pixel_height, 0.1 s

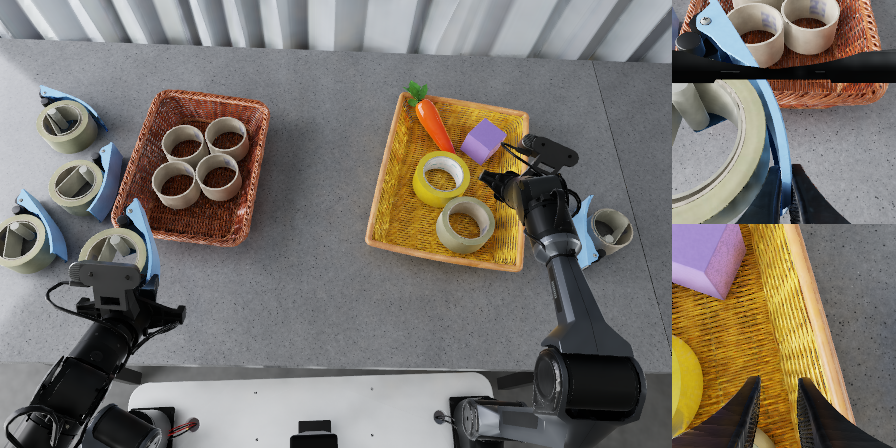R 359 757 408, 21 83 52, 90 5 -44, 20. L -260 710 206, 2 66 75, 100 5 -6, 5. Camera 868, 4 92 40, 100 -4 0

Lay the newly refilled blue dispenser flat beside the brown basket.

R531187109500514493499 L138280143506484503495
